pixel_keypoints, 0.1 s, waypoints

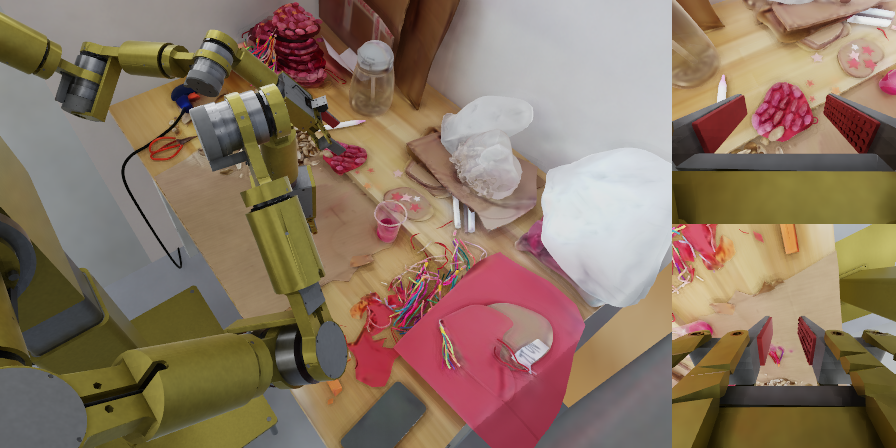R -84 34 876, -3 49 87, -97 19 -14, 29. L 7 -201 1125, 64 38 67, 14 80 -59, 82. Camera 857, 0 -59 -81

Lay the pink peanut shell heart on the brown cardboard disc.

R450478499468523500439533500 L459325487499391486492344490
